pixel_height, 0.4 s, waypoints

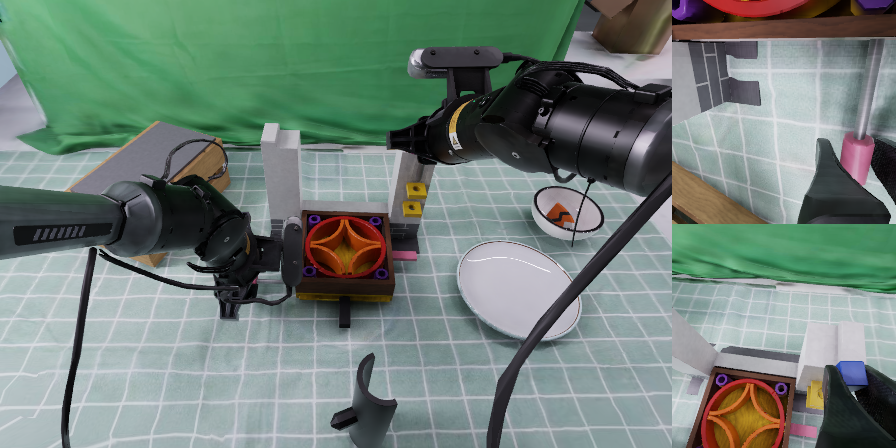R 129 303 432, -9 65 75, 99 1 12, 16. L -115 486 343, 1 94 35, -2 35 -94, 33. Camera 517, 2 73 69, 100 -3 0

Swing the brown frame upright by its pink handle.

R429143214500500500485 L245281029499500500467
